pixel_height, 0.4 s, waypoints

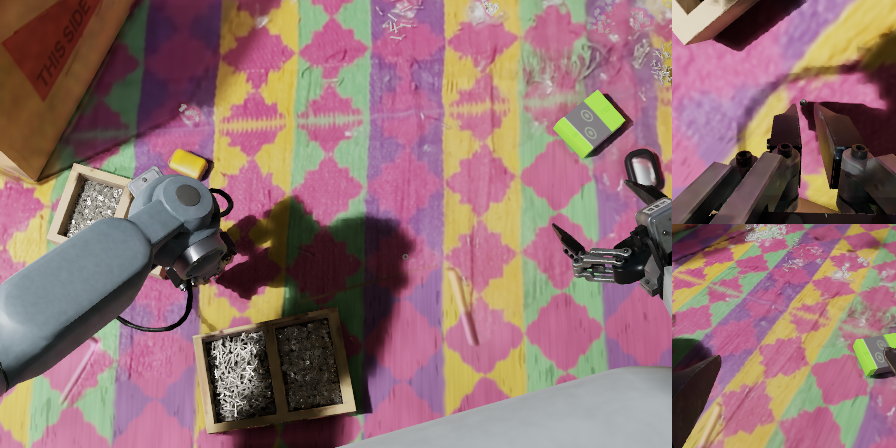R 294 952 284, -41 57 71, 86 -1 51, 101. L -171 1162 241, 0 100 0, 80 0 60, 12. Camera 1183, 0 96 26, 100 0 0

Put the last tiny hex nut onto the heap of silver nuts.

L213277011500500500501
